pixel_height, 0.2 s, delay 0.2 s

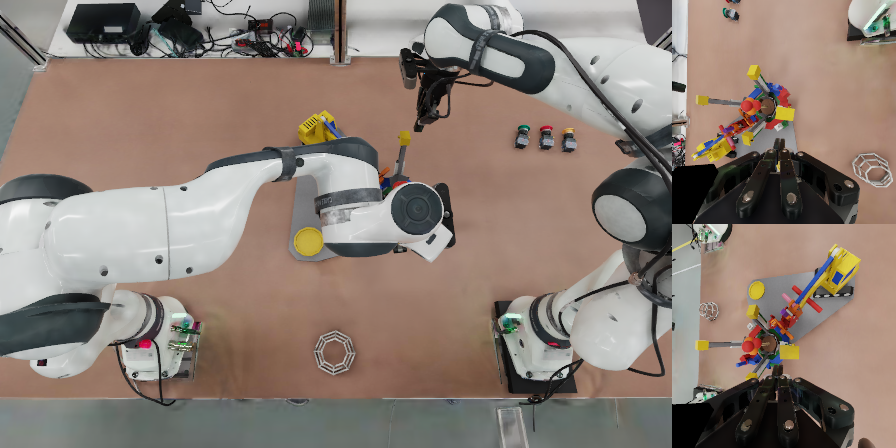R 215 770 553, -15 94 -29, -2 29 96, 0. L 129 759 273, 9 95 29, 11 28 -95, 0. Camera 1058, 0 94 34, 100 0 0

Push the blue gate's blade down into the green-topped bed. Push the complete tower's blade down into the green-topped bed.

R407126272489499486500 L412227273513511515499
